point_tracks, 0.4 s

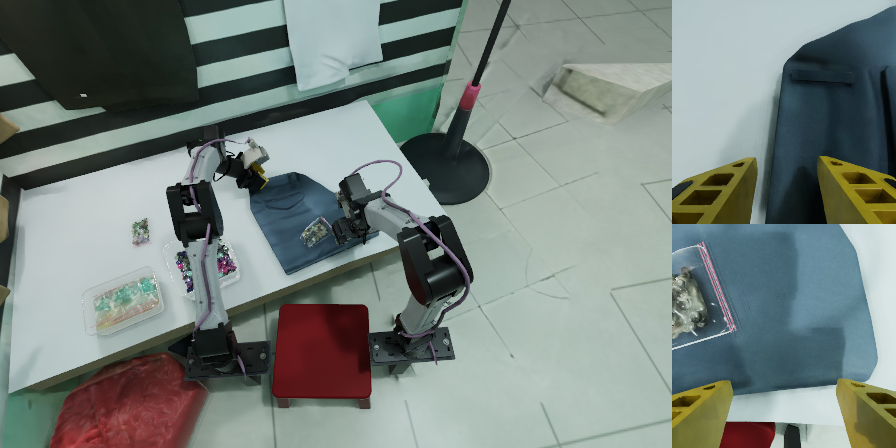R 51 22 1031, -12 25 96, 92 -33 20, 70. L -234 -152 1149, 67 14 73, 41 76 -51, 39. Camera 949, -1 -52 -85
0: (361.6, 221.0, 0.915)
1: (339.2, 236.9, 1.022)
2: (367.9, 226.4, 1.040)
10: (229.7, 166.8, 1.061)
11: (265.7, 182.8, 1.134)
12: (260.1, 170.1, 1.164)

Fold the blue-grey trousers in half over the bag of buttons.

0: (361.1, 222.0, 0.917)
1: (339.3, 237.7, 1.024)
2: (367.9, 227.3, 1.041)
10: (229.4, 165.0, 1.056)
11: (266.4, 180.3, 1.125)
12: (261.1, 167.7, 1.155)
